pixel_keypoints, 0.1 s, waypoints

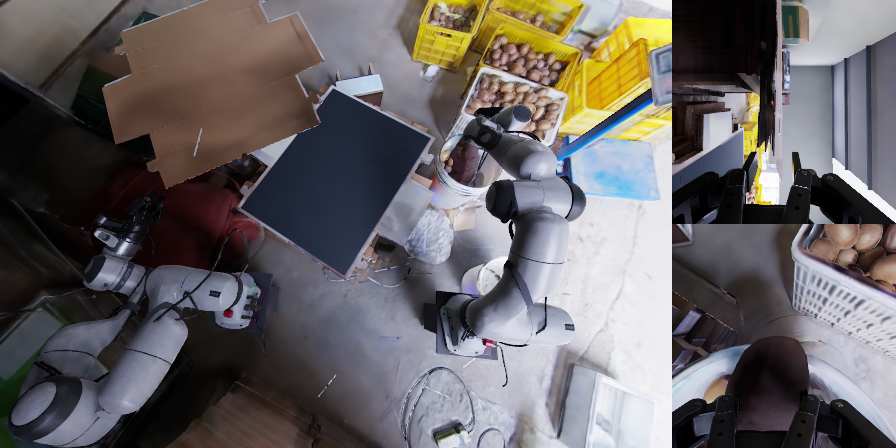R 659 -408 1242, 2 -6 100, 100 -3 -2, 51. L -650 -100 928, 44 -87 20, -4 -24 -97, 40. Camera 1466, -4 -27 -96

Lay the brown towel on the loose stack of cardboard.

R664345392643359402651359403 L303502501318456506327462494
